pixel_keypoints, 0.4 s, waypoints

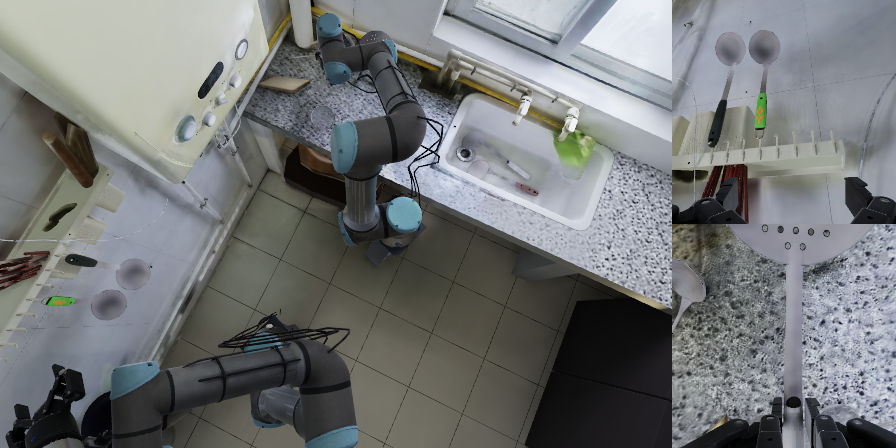R -18 -525 1600, 1 21 98, 56 81 -18, 22. L -557 304 826, -62 -40 67, -65 74 -15, 88. Camera 1764, 0 -20 -98

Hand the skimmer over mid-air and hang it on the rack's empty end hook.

R488262469485292468489298470 L250740594235705615257645572
